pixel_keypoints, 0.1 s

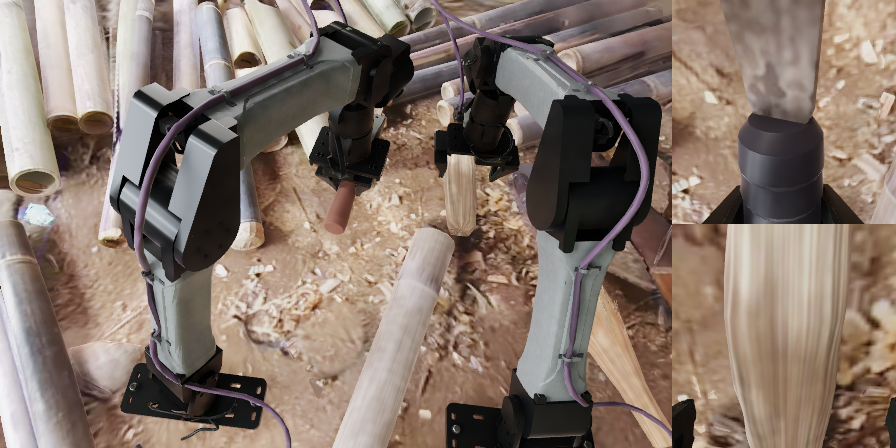R 236 -91 803, 0 55 84, 99 10 -7, 85. L 20 -59 695, 1 50 87, 96 25 -15, 29. Camera 705, 1 -53 -85

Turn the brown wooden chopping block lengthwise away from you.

R685323345624396375693405375 L558367552555447544544442537
